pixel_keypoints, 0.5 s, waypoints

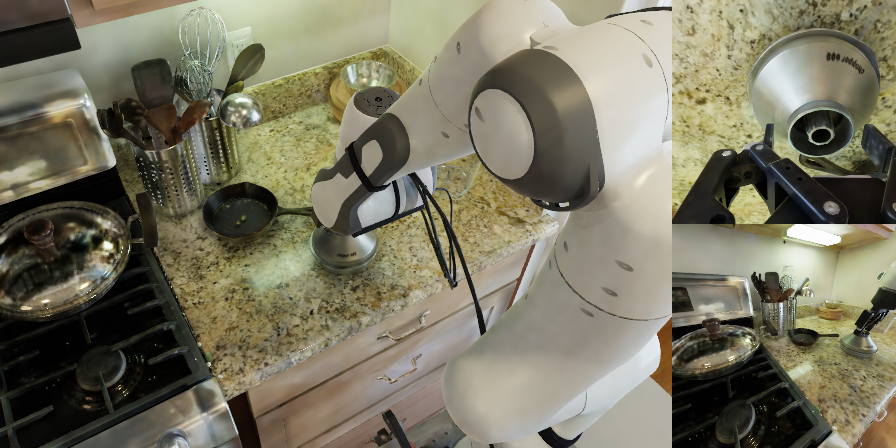R 17 -5 1073, -12 49 86, -88 34 -32, 76. Camera 859, 0 -69 -72

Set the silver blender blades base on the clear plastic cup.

R518445498521490492496504505
